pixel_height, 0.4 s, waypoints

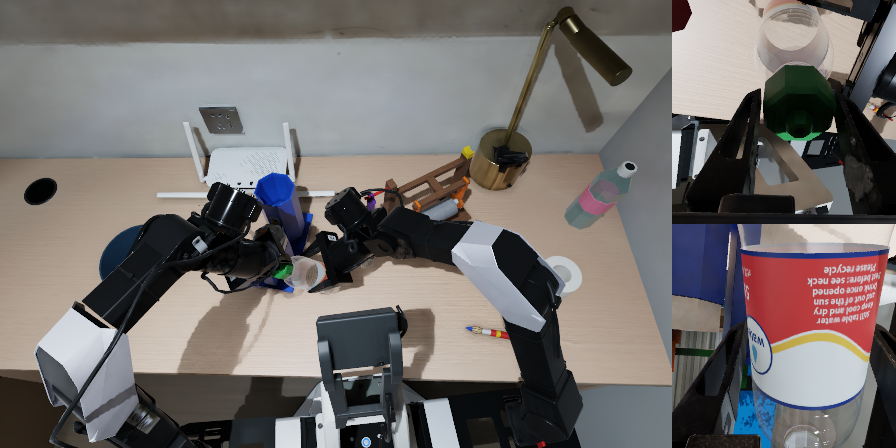R -90 733 276, -75 64 -17, 30 9 -95, 61. L -132 638 256, 38 90 23, 81 -44 40, 36. Camera 851, -4 88 46, 100 5 0

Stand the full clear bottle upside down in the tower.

R308274117500500500479 L281267204523555513480
